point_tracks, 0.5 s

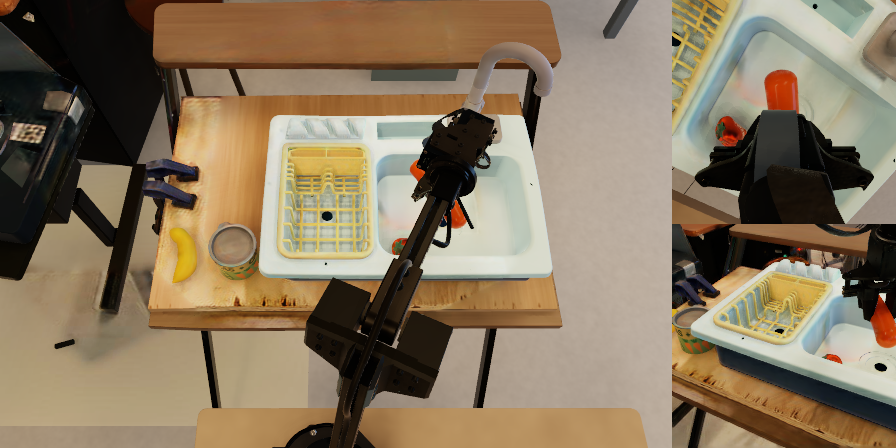R 140 -48 729, -3 32 95, 84 -50 19, 21. Camera 723, 0 -44 -90
0: (462.3, 147.6, 0.615)
1: (428.0, 195.8, 0.725)
2: (452.6, 180.8, 0.733)

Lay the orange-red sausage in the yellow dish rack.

0: (432.8, 151.5, 0.610)
1: (394.8, 197.2, 0.716)
2: (403.4, 187.2, 0.724)
